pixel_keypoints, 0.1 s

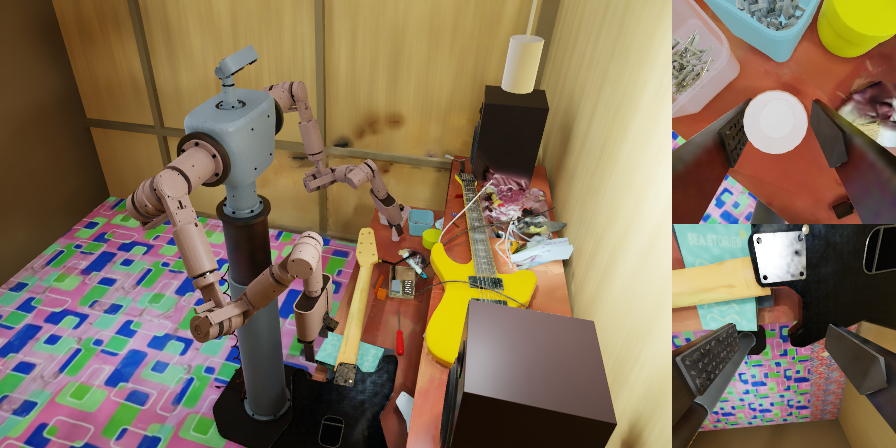R -50 317 1303, 3 84 54, -34 51 -79, 82. L 236 19 1950, 35 67 65, 41 51 -76, 51. Camera 1170, 0 -83 -56

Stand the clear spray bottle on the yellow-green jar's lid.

L550475502562511508556503496
